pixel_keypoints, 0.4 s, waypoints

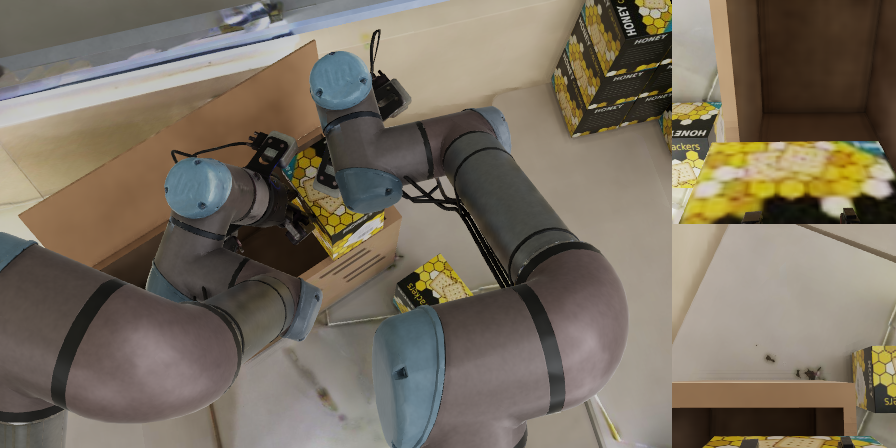R 43 -93 1399, 12 28 95, 56 77 -30, 44. L -56 -25 1385, 39 6 92, -56 -77 29, 44. Camera 1683, 0 -35 -94

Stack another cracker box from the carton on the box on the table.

R618443479605458480629502481 L528544477545519479571571478
